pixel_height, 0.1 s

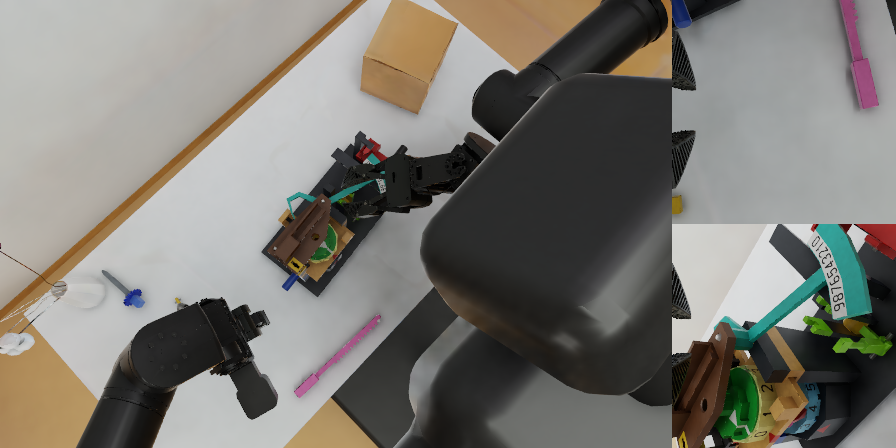R 16 804 215, -69 72 4, 5 11 -99, 26. L -166 901 -18, -1 100 1, -87 0 -49, 31. Camera 1049, 0 98 20, 100 0 0

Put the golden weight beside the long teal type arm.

R366209211496530504499 L247330148500500500499
